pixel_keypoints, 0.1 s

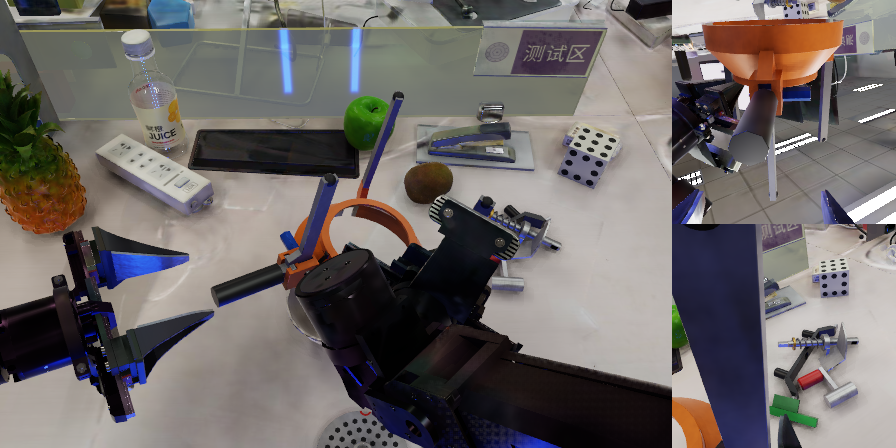R 112 34 554, 43 -44 79, 84 51 -17, 14. L -128 56 490, 88 -25 41, -43 -80 43, 55. Camera 604, 0 -65 -76

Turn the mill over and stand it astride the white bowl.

R574646489609528483625546488 L205659501339536503369649500
